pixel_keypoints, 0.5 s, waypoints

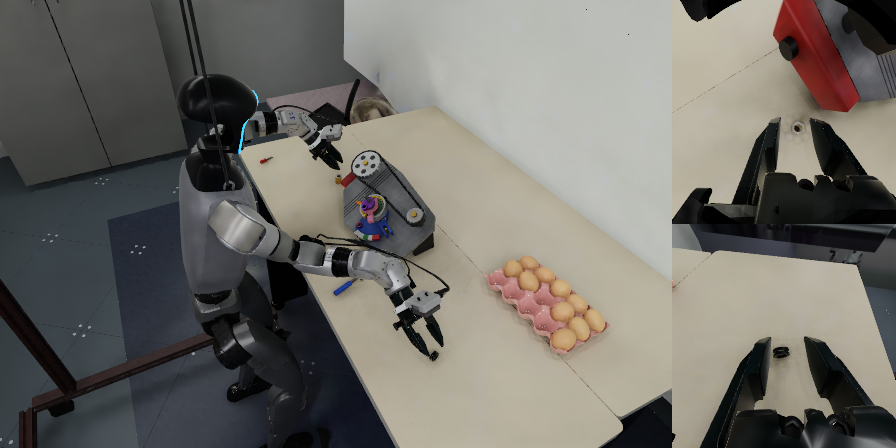R 196 248 938, 51 84 -17, -80 39 -45, 35. L 8 -180 1382, 69 63 37, -23 67 -71, 33. Camera 863, 0 -74 -67

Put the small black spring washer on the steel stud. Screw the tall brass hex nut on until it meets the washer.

R566601503610665504588689500 L473371502498423498503406503
